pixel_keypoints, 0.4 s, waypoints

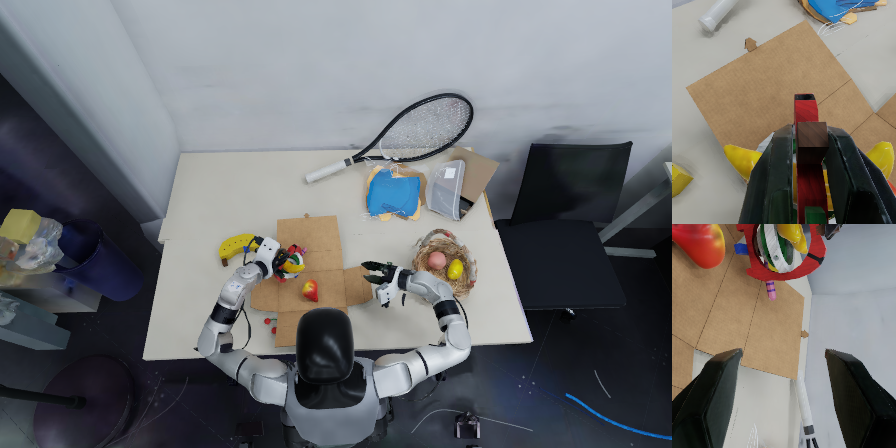R 87 138 1089, -88 -15 44, -16 -79 -59, 45. L -148 84 1104, 51 -36 78, 81 50 -30, 14. Camera 1174, -1 -50 -86

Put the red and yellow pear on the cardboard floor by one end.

R555583481516587480516551492 L424569500453544502448539498
